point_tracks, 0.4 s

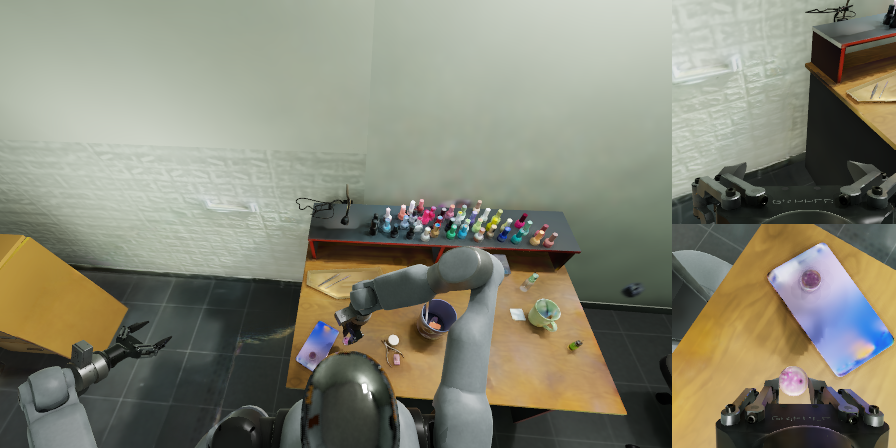R 40 428 1188, -18 69 70, -45 -69 57, 29. L -556 331 1021, 41 -22 89, 88 35 -32, 102. Camera 1272, -3 -62 -78
0: (354.0, 324.7, 1.104)
1: (350.0, 346.1, 1.174)
2: (343.8, 334.2, 1.202)
10: (122.9, 350.1, 0.915)
11: (174.4, 337.4, 1.002)
12: (147.0, 320.0, 1.040)

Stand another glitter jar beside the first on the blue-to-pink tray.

0: (335.1, 322.3, 1.112)
1: (331.2, 341.6, 1.187)
2: (327.9, 337.3, 1.197)
